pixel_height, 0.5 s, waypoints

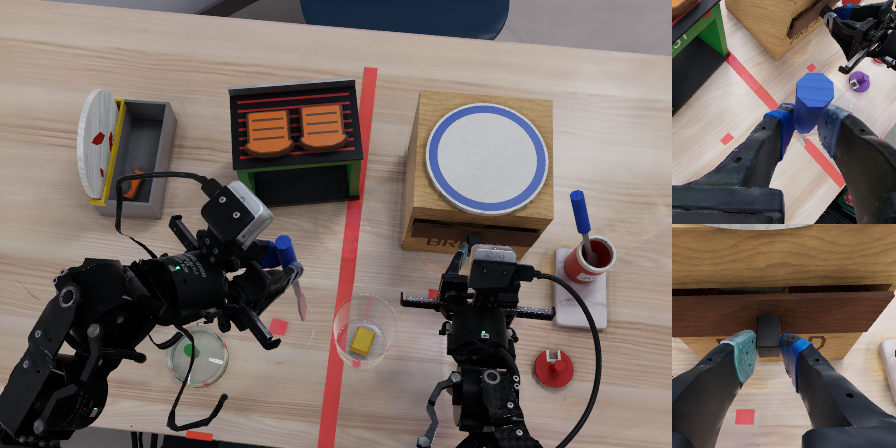R 161 800 260, 8 42 90, 100 0 -9, 14. L -46 669 204, 69 61 38, 61 -23 -76, 15. Camera 899, 0 94 34, 100 0 0

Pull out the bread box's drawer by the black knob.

R472295098500500500486 L289264230500500500485
